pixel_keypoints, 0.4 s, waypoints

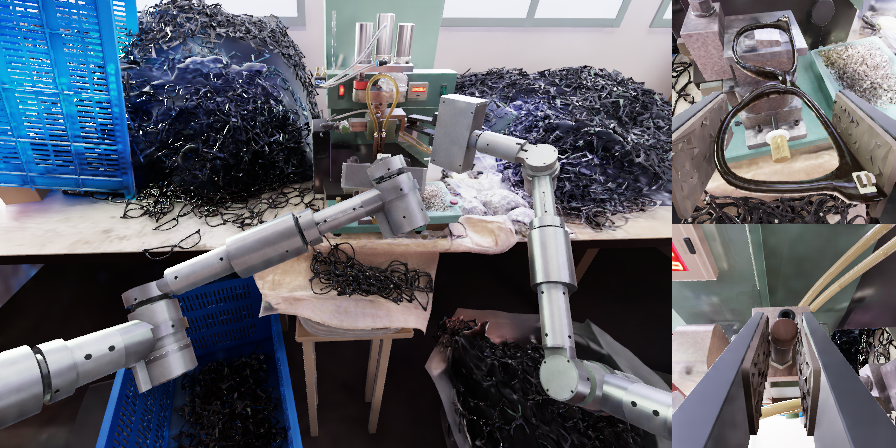R 189 -246 773, -60 -43 67, 0 84 54, 13. L 102 -90 726, 11 -5 99, 99 8 -11, 51. Base. Camera 544, 1 -82 -58

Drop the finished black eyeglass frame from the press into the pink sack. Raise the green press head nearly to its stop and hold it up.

R621358490580330490578347486 L546434500558443501530439499 B500500500
